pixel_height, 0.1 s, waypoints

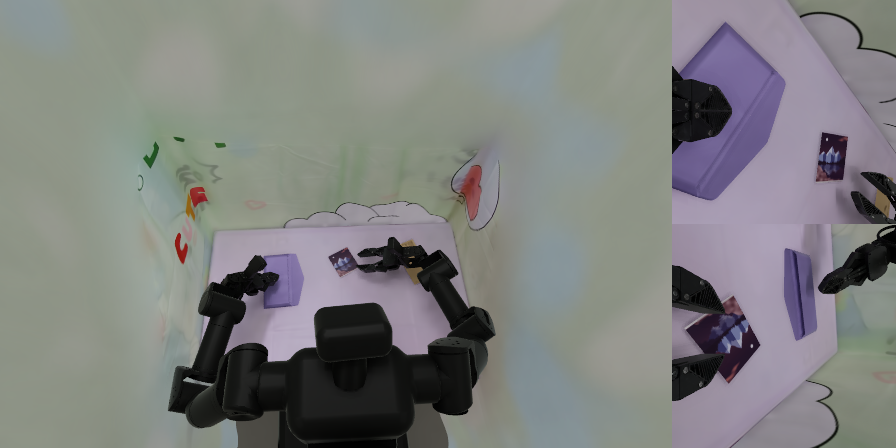R 96 1360 589, -87 48 12, 15 1 99, 45. L -229 1353 511, 51 75 43, 64 0 -77, 0. Camera 1410, 0 88 48, 100 0 0

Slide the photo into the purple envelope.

R359259046500491501499 L276277052499505502500
